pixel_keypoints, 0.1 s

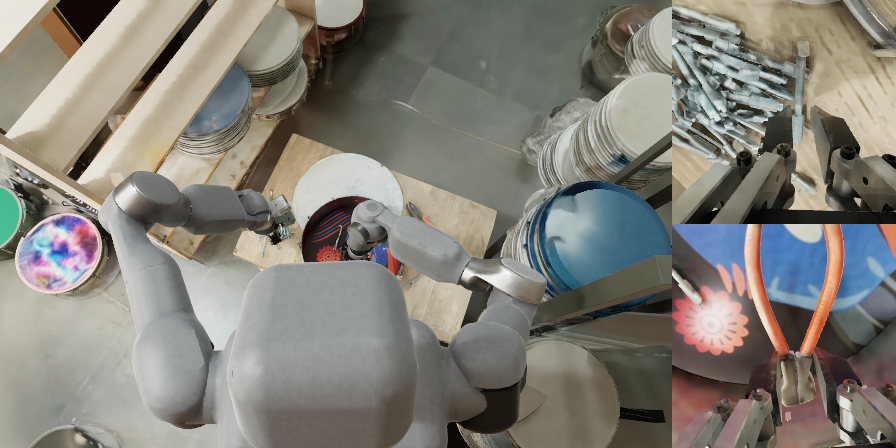R 36 132 1374, -17 47 87, 74 64 -20, 26. L -174 44 1452, 15 26 95, 48 82 -30, 15. Camera 1415, -2 -33 -95

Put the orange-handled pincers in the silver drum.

R518543516508566513514572516 L435507505449530504443512506
